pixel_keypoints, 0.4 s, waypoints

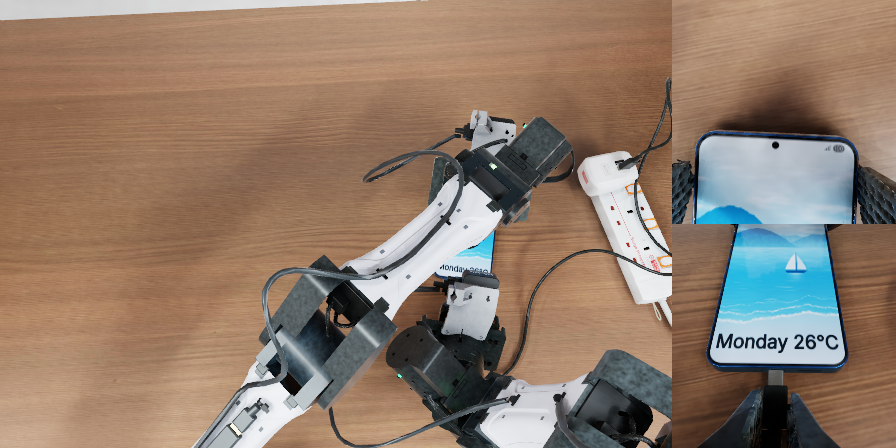R 163 99 915, 15 -59 79, 99 15 -8, 11. L 192 -52 970, 6 -11 99, 99 14 -4, 77. Camera 906, 0 -36 -93

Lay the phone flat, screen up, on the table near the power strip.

R622713501616608501631612502 L651474523666474521606461519
